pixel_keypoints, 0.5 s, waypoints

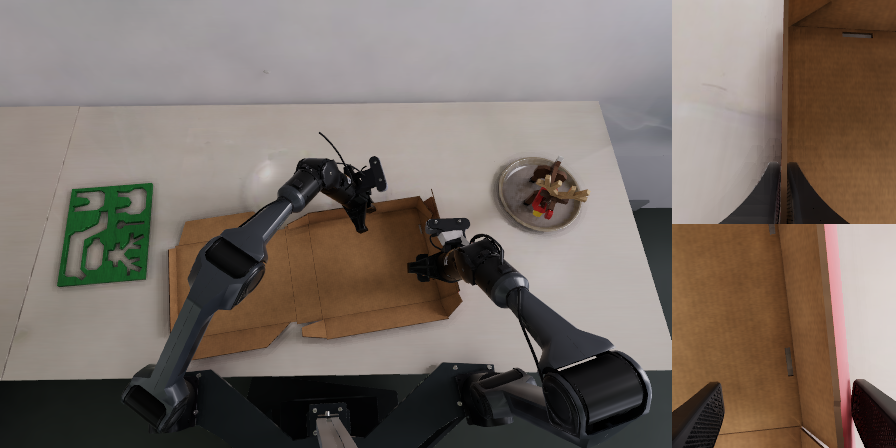R 222 94 911, -4 17 99, 100 -3 5, 72. L 81 -39 1005, 53 27 80, 17 89 -41, 3. Camera 956, 0 -37 -93

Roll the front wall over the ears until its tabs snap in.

R629565494589571497635568495 L508451494534481496533472493
